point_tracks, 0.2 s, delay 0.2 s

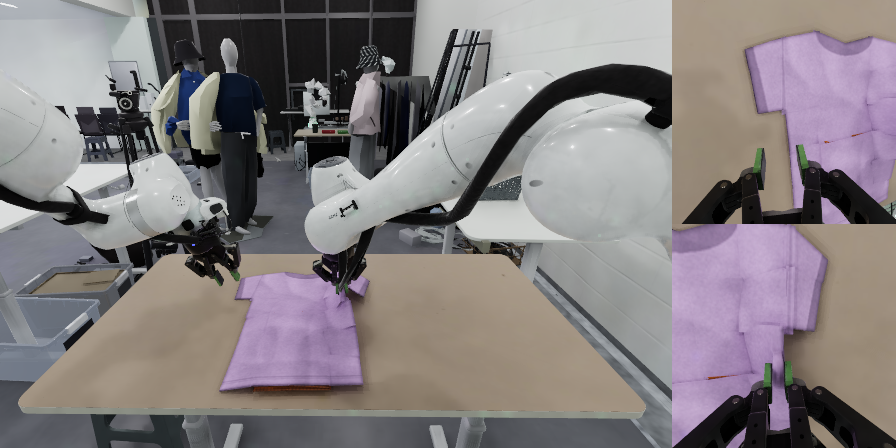R 15 162 843, 7 83 55, 100 -7 -3, 12. L -278 140 845, 31 78 54, 95 -29 -13, 36. Camera 563, -1 -92 -40
0: (338.8, 250.5, 0.776)
1: (335.8, 287.6, 0.843)
2: (348.1, 286.9, 0.842)
10: (203.7, 243.2, 0.780)
11: (238.2, 275.4, 0.841)
12: (218.4, 281.2, 0.849)

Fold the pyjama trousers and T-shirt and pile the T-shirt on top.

0: (302.2, 248.6, 0.778)
1: (309.6, 285.4, 0.844)
2: (317.2, 284.2, 0.842)
10: (203.6, 243.3, 0.780)
11: (238.1, 275.4, 0.841)
12: (218.4, 281.2, 0.848)
